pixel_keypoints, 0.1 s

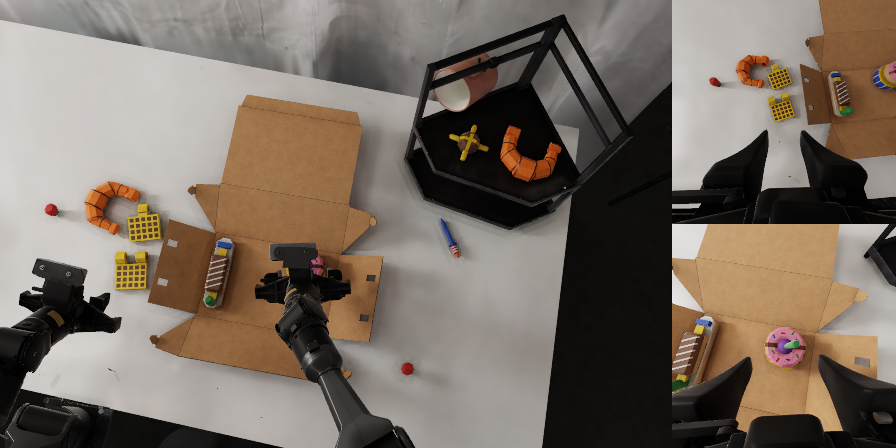R -58 94 1206, -2 -24 97, 100 -5 1, 86. L -414 123 1121, 14 -23 96, 96 26 -8, 43. Camera 1272, 0 -28 -96

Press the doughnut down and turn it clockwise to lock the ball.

R471598516440572514500564516 L219646500274614500242600500
